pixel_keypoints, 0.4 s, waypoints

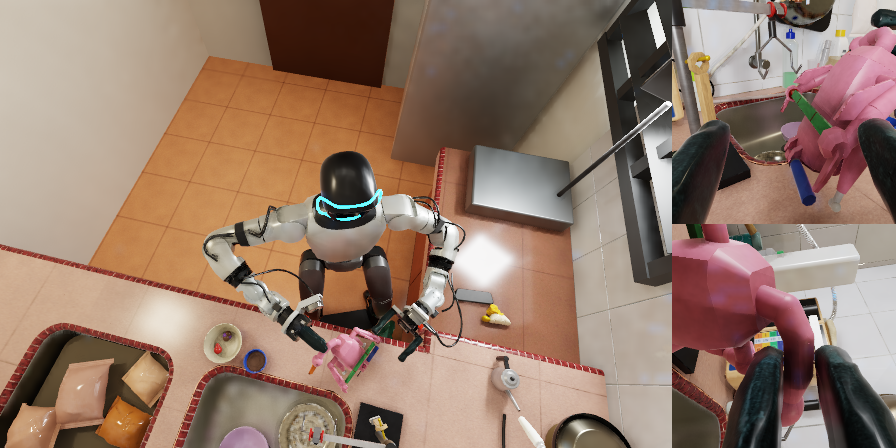R -29 290 773, 79 54 -30, -12 -35 -93, 16. L 133 298 827, -72 57 -39, -69 -66 31, 71. Camera 1127, 0 -43 -90

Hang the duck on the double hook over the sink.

R454637482481704473480705491 L573636494530668488561711490
